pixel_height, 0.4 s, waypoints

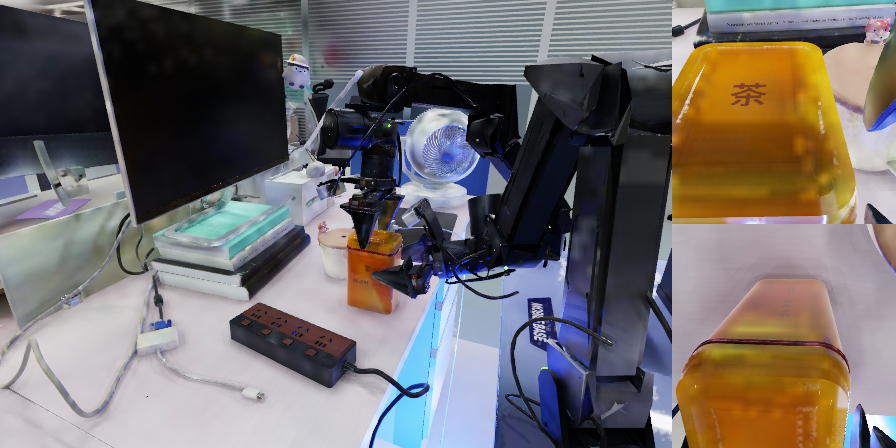R 65 245 607, -4 99 -10, 44 10 89, 87. L 89 296 595, -86 30 41, 43 1 90, 87. Camera 377, 0 35 94, 100 0 0

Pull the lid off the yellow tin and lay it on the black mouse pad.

R375236131500500500459 L388265082500500500459
